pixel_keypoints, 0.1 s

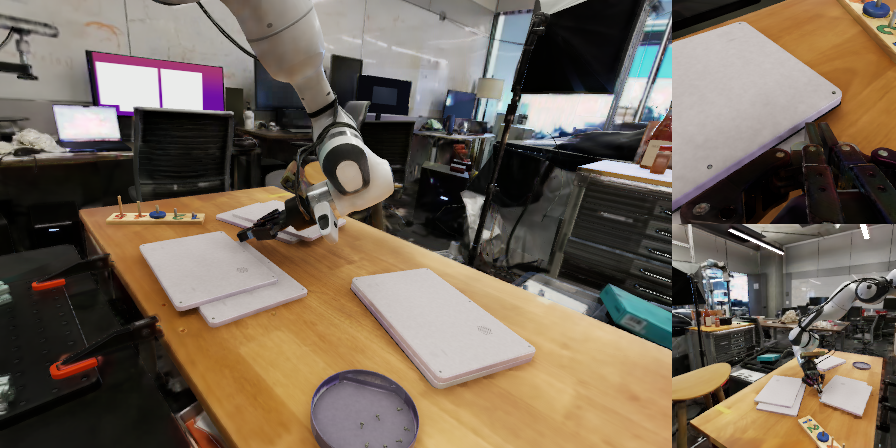R -203 25 779, -92 37 12, -2 -35 94, 2. Camera 333, 8 -94 -34

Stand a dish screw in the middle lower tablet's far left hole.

R458489502408520505410516497
